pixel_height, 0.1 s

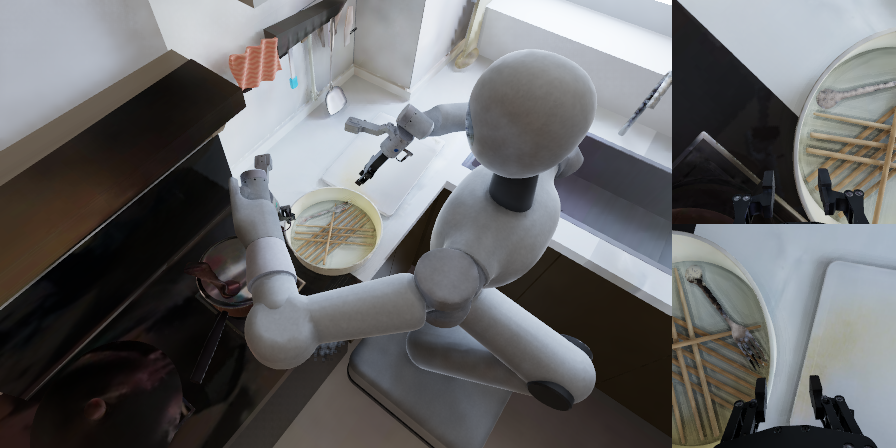R 79 971 792, -50 87 0, 31 17 94, 36. L -158 964 625, 7 95 31, 98 -13 16, 37. Camera 1105, 0 84 54, 100 0 0

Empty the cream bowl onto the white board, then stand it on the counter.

R360178130500500498499 L281222134494503498498
